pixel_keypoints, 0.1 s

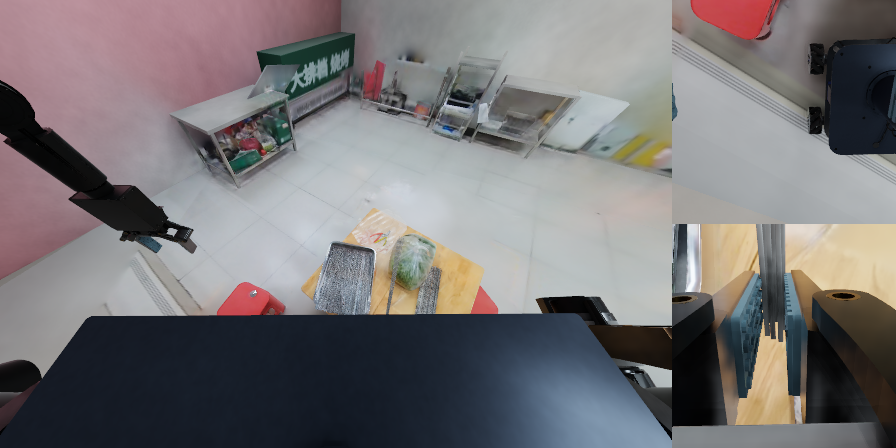R 213 415 798, 15 10 98, 96 21 -17, 10. L -426 69 503, 0 62 78, 100 2 -1, 84. Base. Camera 1035, 0 -61 -79

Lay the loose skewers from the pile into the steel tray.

R541657521537640516541642518 L306496500 B500500500
